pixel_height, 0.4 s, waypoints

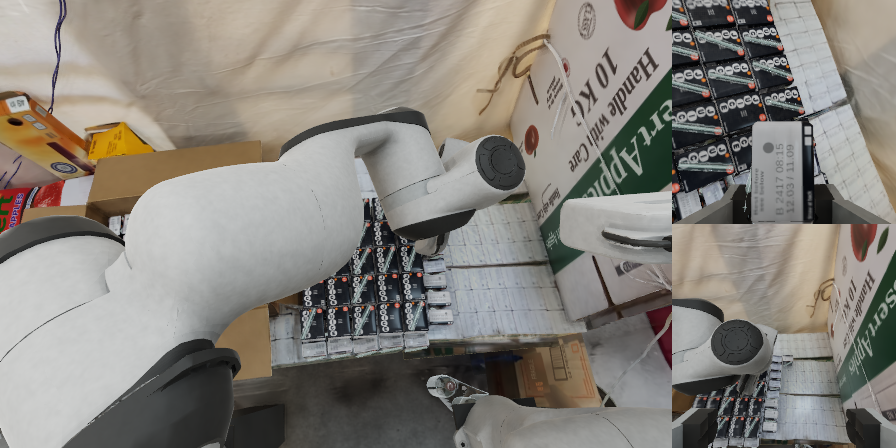R 271 299 149, -5 83 55, 100 0 8, 78. L 179 646 324, -6 96 28, 26 -25 93, 32. Camera 859, 0 91 41, 100 0 0

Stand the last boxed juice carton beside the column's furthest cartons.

R638207560 L479210176507474495496
